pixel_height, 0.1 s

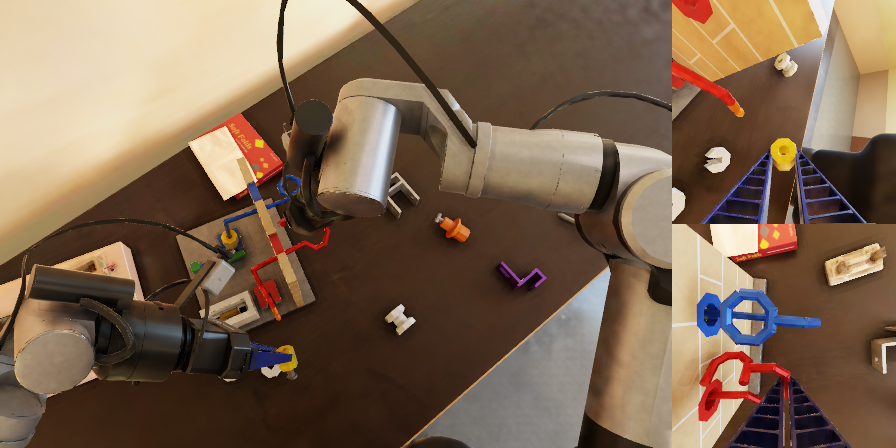R -20 694 266, -21 97 16, 86 10 51, 7. L -74 687 69, 79 61 3, 59 -74 -32, 24. Camera 810, 0 94 35, 100 0 0

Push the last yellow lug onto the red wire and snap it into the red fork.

R323220117500500500493 L283331096498484490476
